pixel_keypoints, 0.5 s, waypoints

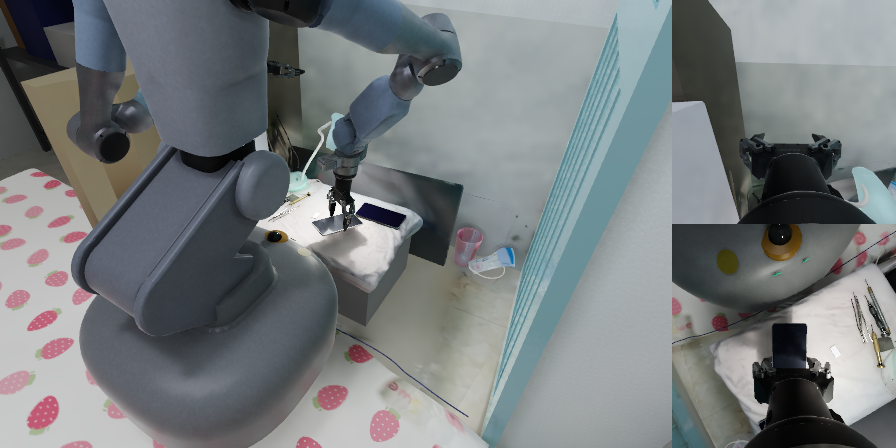R 7 -3 1250, -10 81 58, -53 -53 66, 77. L -138 -505 1277, 63 -28 73, 76 42 -50, 104. Camera 905, 1 -78 -63

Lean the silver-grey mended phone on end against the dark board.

R528435509515492511515470510
